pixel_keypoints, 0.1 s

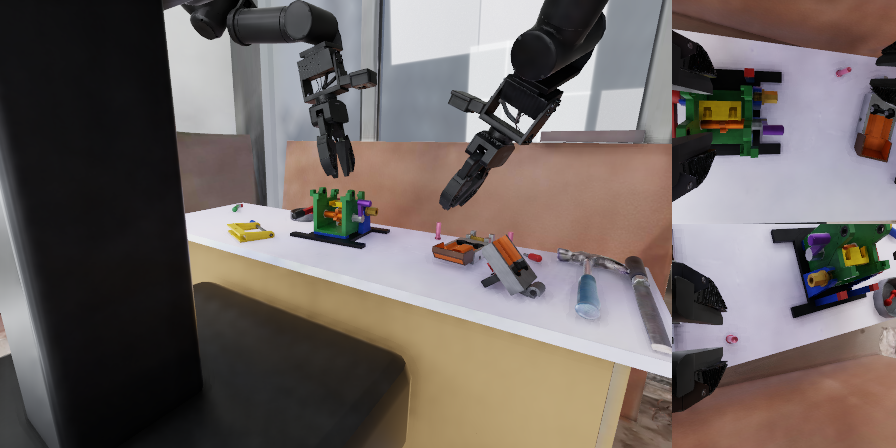R 252 -46 755, -36 73 58, 74 -16 66, 24. L 11 -119 809, 20 97 10, -51 19 -84, 40. Camera 231, 0 -97 -25

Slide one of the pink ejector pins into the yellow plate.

R649401504610472500623468506 L495347502497426499512423506
